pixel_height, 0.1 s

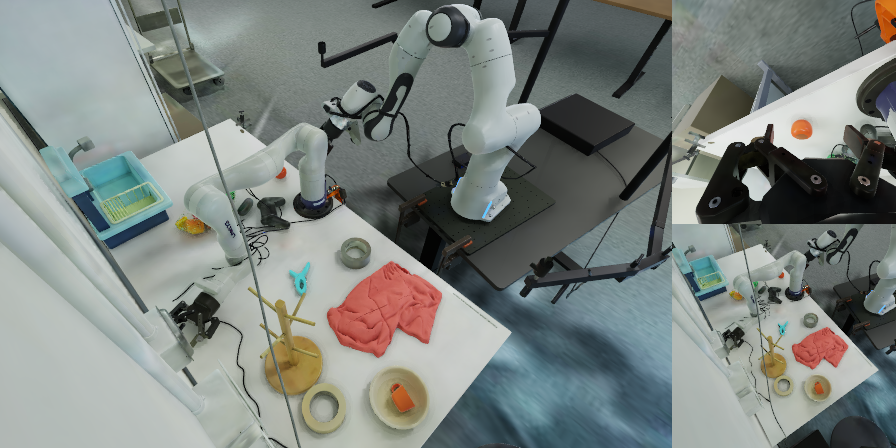R -82 934 1191, -55 84 1, 8 6 -99, 88. Camera 1049, 0 76 65, 100 0 0

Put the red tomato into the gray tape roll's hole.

R304156097494491507499
